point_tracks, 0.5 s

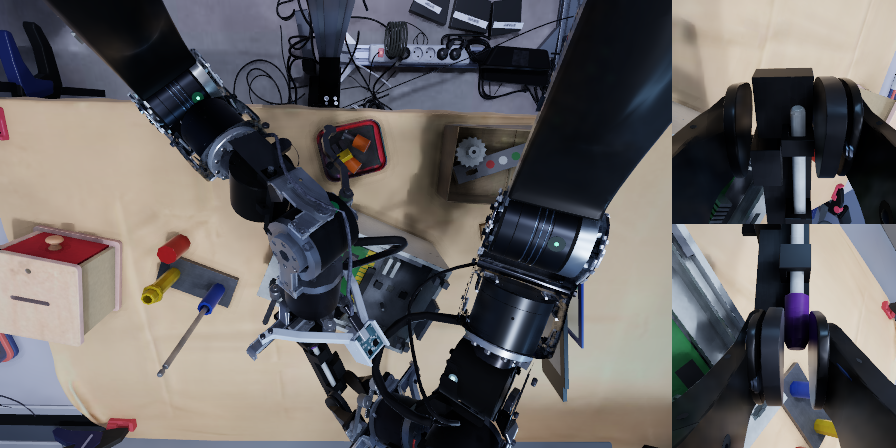R -33 141 428, -7 70 71, -67 50 -55, 11. L 8 240 482, -55 19 81, -66 50 -56, 29. Camera 553, -2 32 -95
0: (311.5, 279.8, 0.343)
1: (318.7, 326.2, 0.437)
2: (301.4, 342.9, 0.419)
10: (400.3, 413.2, 0.384)
11: (330.0, 404.6, 0.468)
12: (352.4, 377.9, 0.496)

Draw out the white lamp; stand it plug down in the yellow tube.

0: (295.1, 243.3, 0.327)
1: (303.2, 301.3, 0.419)
2: (289.5, 313.3, 0.406)
10: (400.3, 413.2, 0.384)
11: (336.9, 396.3, 0.476)
12: (346.0, 385.5, 0.487)
